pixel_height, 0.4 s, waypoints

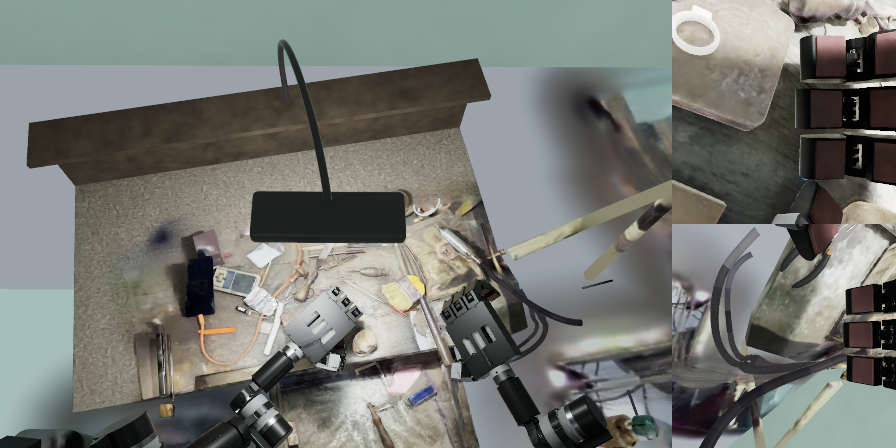R 319 1372 384, -52 80 30, 37 -11 92, 63, tips -26 91 162, -21 154 180, -26 178 157, -24 197 129. L 6 1447 401, 83 54 -13, -4 -17 -98, 5, tips -18 -101 154, -32 -101 124, -39 -121 101, -37 -138 75. Camera 1452, 0 90 43, 100 1 0

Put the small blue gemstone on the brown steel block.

R475330079500500500499t501500500i500500500m500500500r500500500 L343329007506500493499t500500500i500501499m500500500
